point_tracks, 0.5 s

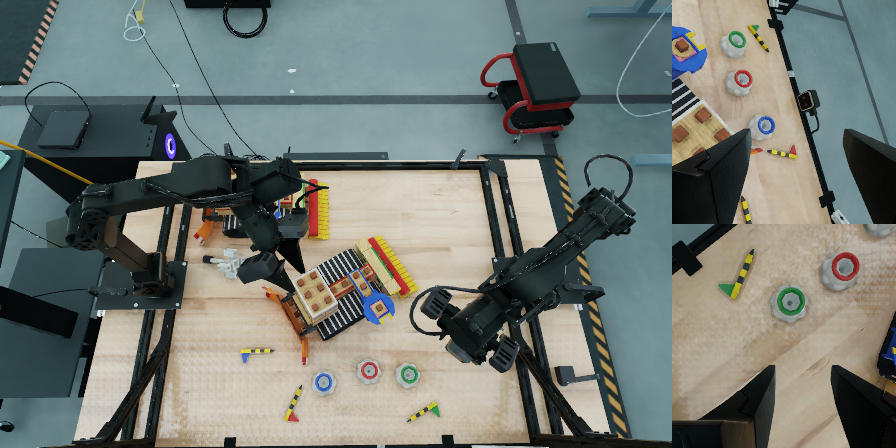R 223 227 774, -24 59 77, -78 -59 21, 30. L -76 97 725, 47 82 33, -26 49 -83, 52. Camera 1016, 0 -43 -90
0: (483.6, 315.3, 0.682)
1: (461.7, 349.4, 0.769)
2: (440.1, 332.6, 0.779)
10: (259.1, 223.3, 0.685)
11: (287.1, 289.7, 0.695)
12: (300.8, 266.0, 0.755)

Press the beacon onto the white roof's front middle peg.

0: (483.5, 315.3, 0.682)
1: (461.8, 349.5, 0.769)
2: (439.9, 332.5, 0.780)
10: (252.7, 220.7, 0.722)
11: (275.8, 282.3, 0.751)
12: (304.4, 258.2, 0.771)
